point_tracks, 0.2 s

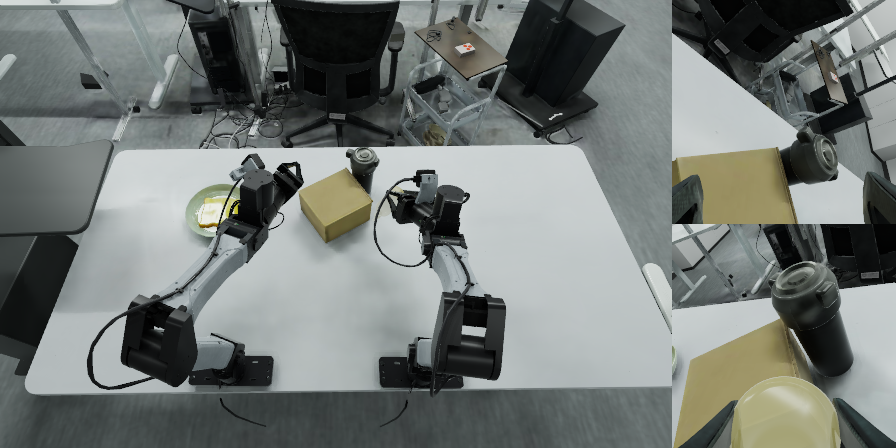R 155 -76 957, -49 -52 70, 85 -10 52, 42. L -122 -120 917, 23 -61 76, 64 -49 -59, 75. Camera 984, -1 -53 -85
0: (427.2, 218.1, 0.873)
1: (387.0, 195.0, 0.941)
2: (405.5, 193.5, 0.972)
10: (268.3, 202.9, 0.826)
11: (297.7, 164.1, 0.889)
12: (276.0, 185.9, 0.945)

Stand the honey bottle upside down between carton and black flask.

0: (424.1, 210.4, 0.900)
1: (387.2, 192.3, 0.981)
2: (405.5, 187.6, 1.002)
10: (268.0, 204.4, 0.836)
11: (297.2, 167.8, 0.905)
12: (275.0, 189.5, 0.958)
